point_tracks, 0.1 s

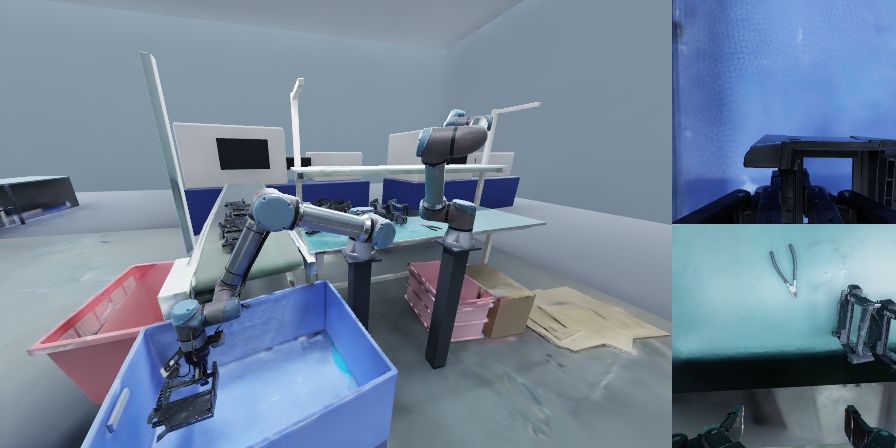R 644 -401 1408, -12 70 71, -98 5 -21, 88. L -478 565 774, 1 95 30, 40 28 -87, 18. Camera 473, 0 -95 -30
0: (442.2, 145.8, 1.323)
1: (440.7, 163.3, 1.419)
2: (426.3, 163.1, 1.397)
10: (197.6, 354.3, 0.738)
11: (203.6, 384.7, 0.757)
12: (205.0, 375.0, 0.791)

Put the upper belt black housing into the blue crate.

10: (202.9, 375.2, 0.764)
11: (208.9, 401.5, 0.791)
12: (209.4, 396.2, 0.809)
